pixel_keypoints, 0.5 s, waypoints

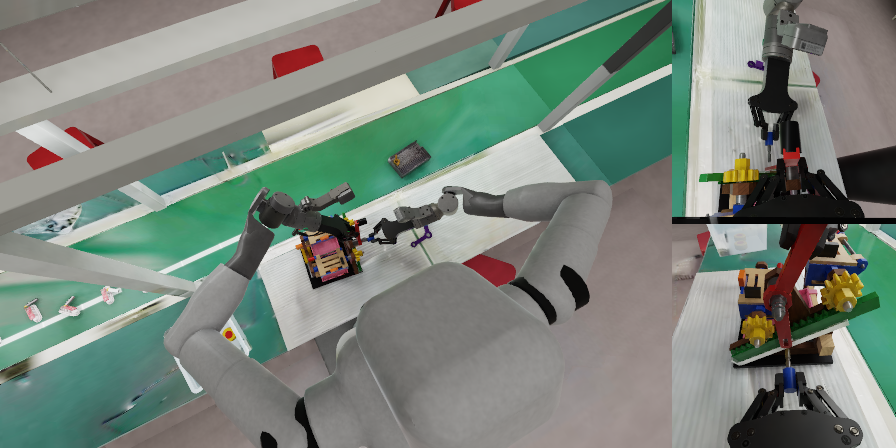R 121 46 968, -87 40 30, -33 -91 27, 14. L 54 23 858, 77 21 60, 30 70 -64, 14. Camera 1014, 0 -29 -96

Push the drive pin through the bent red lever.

R568500502536527502534517499 L486499500519516503517508497
